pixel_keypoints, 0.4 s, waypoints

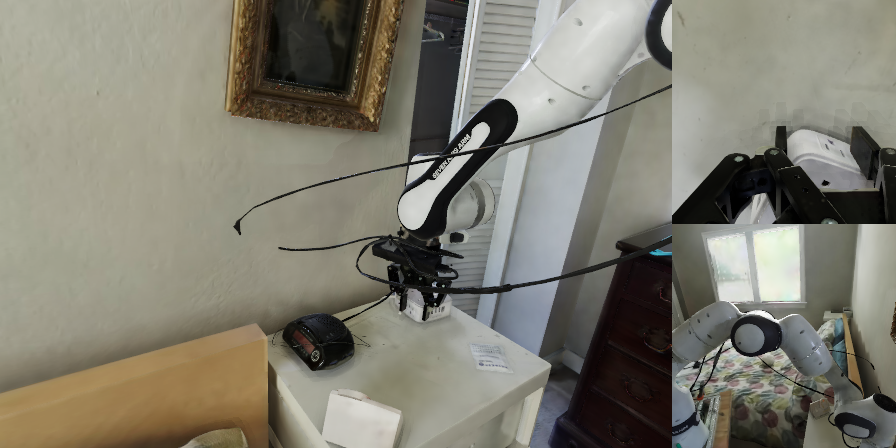R 172 191 874, -3 94 33, -79 -23 57, 52. Camera 492, 3 -94 -33

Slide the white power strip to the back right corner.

R581558514589638517562623512
